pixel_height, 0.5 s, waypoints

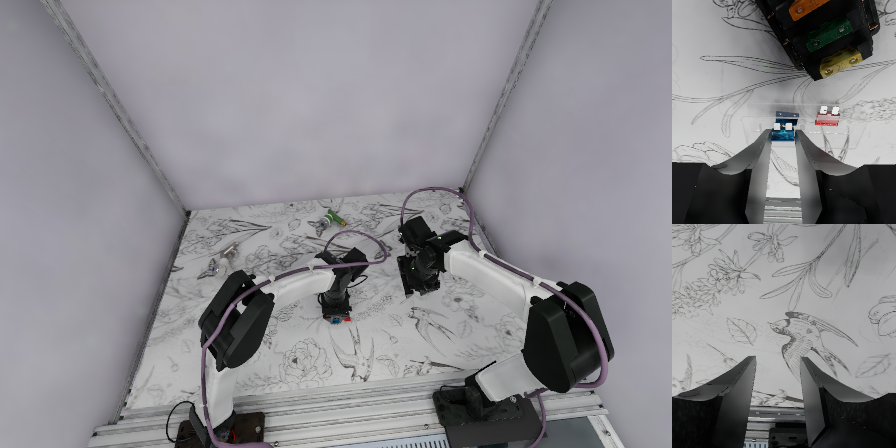R 200 723 381, -4 96 28, 99 0 16, 37. L -25 796 337, -5 99 14, 100 3 9, 18. Camera 824, -2 75 66, 100 3 0

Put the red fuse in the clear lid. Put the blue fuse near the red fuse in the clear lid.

R415291100500500500501 L336317027501500498515
